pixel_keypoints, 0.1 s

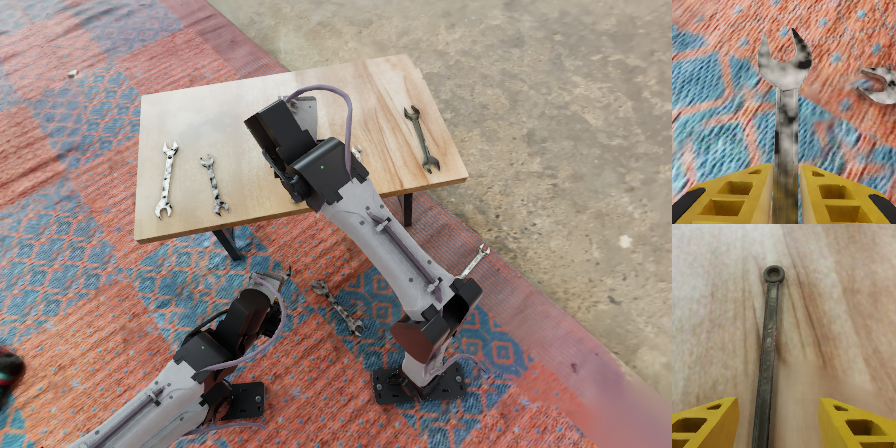R -63 -134 668, -8 -36 93, 100 -5 6, 39. L -145 174 823, 24 -25 94, 94 29 -16, 12. Camera 876, -2 -46 -89

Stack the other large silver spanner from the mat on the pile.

R490474440460444441496434449 L404642377440597390431591388
